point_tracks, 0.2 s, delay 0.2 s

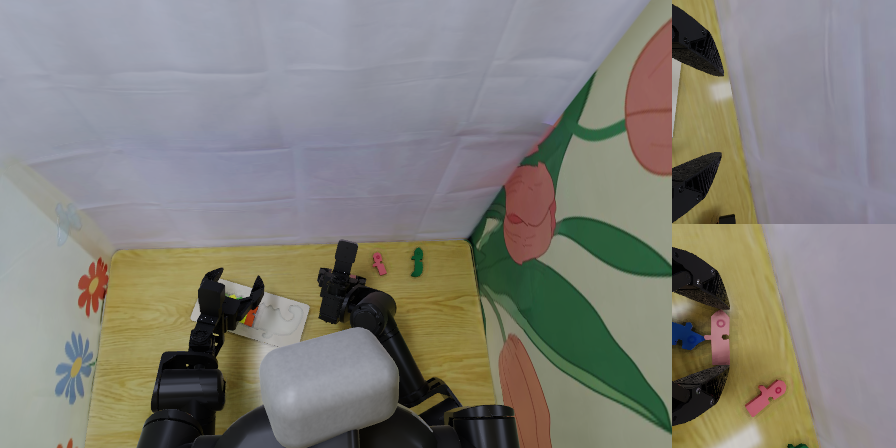R 21 137 1291, 10 -13 99, 97 23 -7, 66. L -233 117 1173, 17 -57 80, 98 21 -6, 86. Camera 1280, 1 -37 -93
0: (339.4, 286.0, 1.172)
1: (328.2, 270.7, 1.294)
2: (359.2, 278.4, 1.288)
10: (223.9, 306.3, 1.077)
11: (262.1, 276.2, 1.170)
12: (220.5, 267.1, 1.176)

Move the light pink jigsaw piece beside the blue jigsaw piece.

0: (320.1, 274.3, 1.182)
1: (312.6, 260.7, 1.303)
2: (339.7, 266.8, 1.297)
10: (238.9, 303.4, 1.092)
11: (275.9, 274.6, 1.185)
12: (235.1, 265.5, 1.193)
